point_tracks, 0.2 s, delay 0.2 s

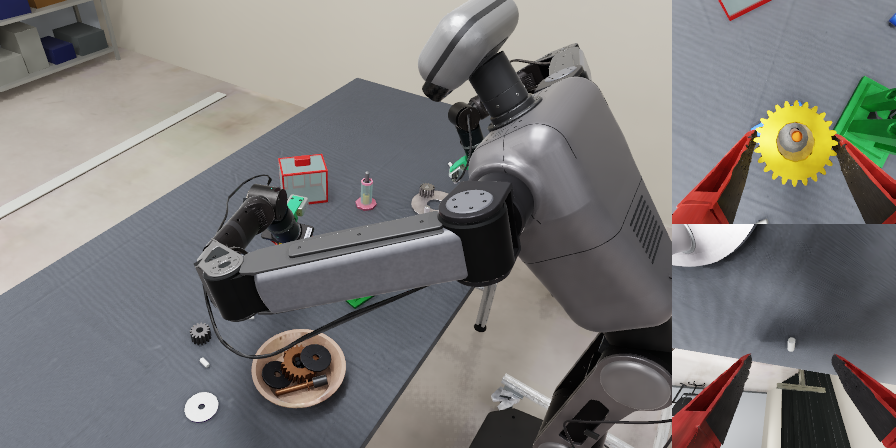R 435 -109 1510, 42 76 50, 20 -62 76, 89. L -95 50 1233, 17 39 91, 94 21 -26, 76. Camera 906, 0 -78 -63
0: (477.7, 150.4, 1.449)
1: (490.2, 196.6, 1.468)
2: (489.4, 175.0, 1.551)
10: (281.2, 225.8, 1.124)
11: (314.2, 250.4, 1.220)
12: (275.7, 241.1, 1.246)

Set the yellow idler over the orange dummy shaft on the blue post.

0: (477.8, 150.4, 1.449)
1: (490.2, 196.7, 1.468)
2: (489.5, 174.9, 1.551)
10: (282.3, 226.6, 1.128)
11: (307.1, 248.9, 1.230)
12: (284.8, 243.5, 1.245)
